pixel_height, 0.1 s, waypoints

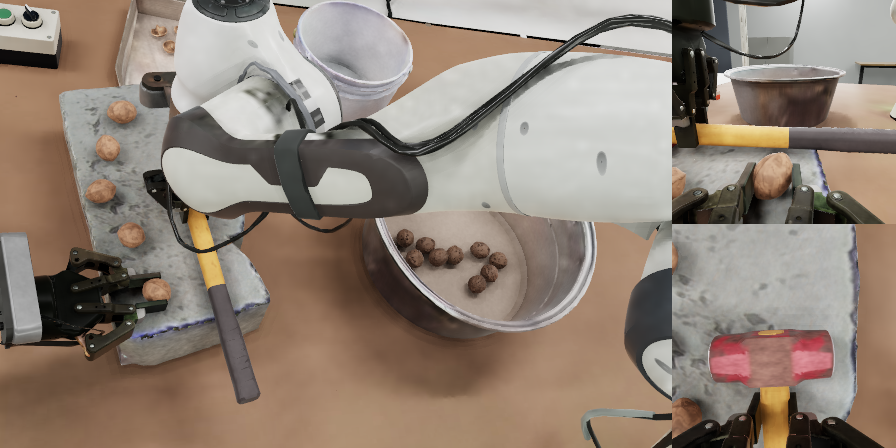R -6 727 448, -2 100 -2, 94 2 34, 25. L -42 734 326, 93 16 34, 34 -1 -94, 33. Camera 847, 22 83 52, 97 -25 0

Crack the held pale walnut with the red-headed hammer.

R194215160498505520476 L150291107500498501468
